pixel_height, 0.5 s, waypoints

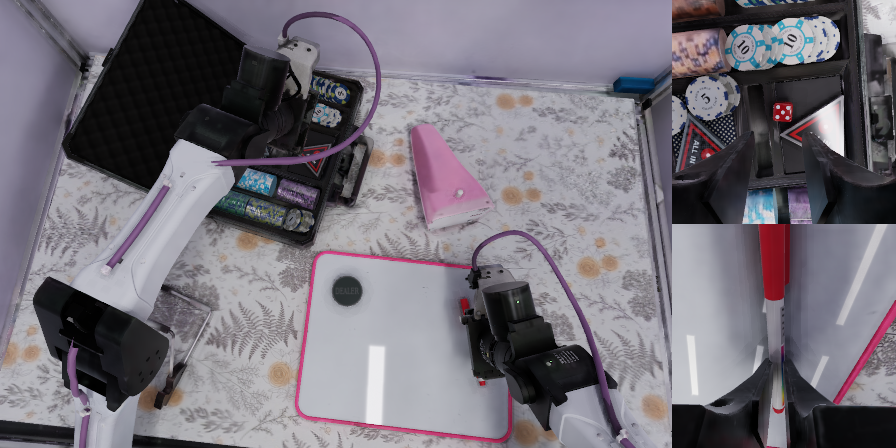R 229 739 -2, -4 97 25, 99 1 14, 9. L -75 647 361, 27 74 62, 92 0 -40, 33. Camera 759, 0 96 28, 100 0 0

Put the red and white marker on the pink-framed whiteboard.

R478350021502500499491 L292127116500500500499
